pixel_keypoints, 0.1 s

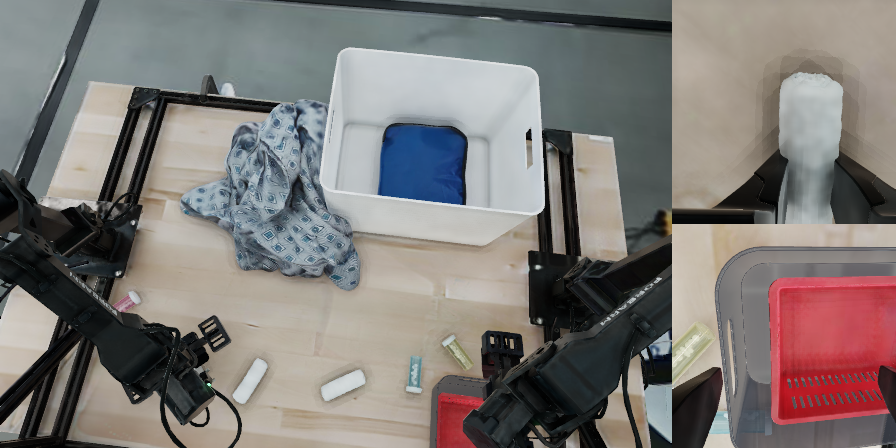R 242 283 708, -3 49 87, -10 86 -49, 78. L -269 248 820, -3 33 94, -83 52 -21, 17. Camera 873, 2 -36 -93

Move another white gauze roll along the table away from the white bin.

R682748500650718502655821499 L332697500349709502359698498
